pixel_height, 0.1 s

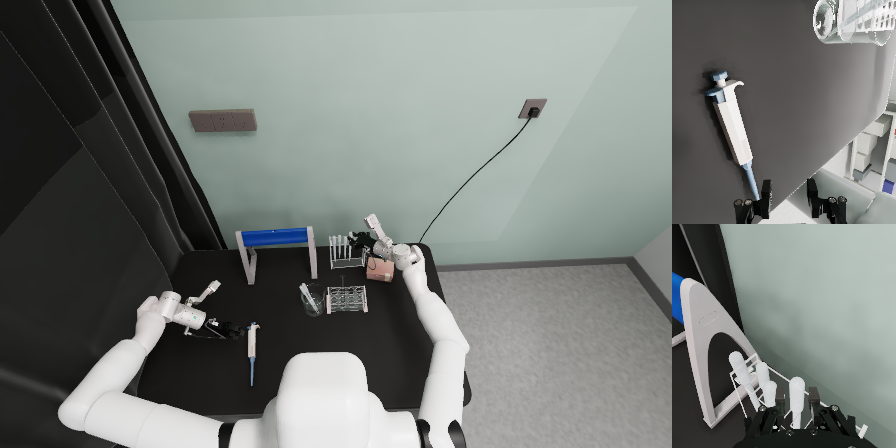R 57 1010 816, -67 34 66, 71 1 71, 23. L -365 1086 438, 70 71 -4, 71 -71 0, 35. Camera 1228, -1 75 66, 100 1 0

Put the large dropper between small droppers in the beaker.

R352236218501500500482 L237334142500500500501
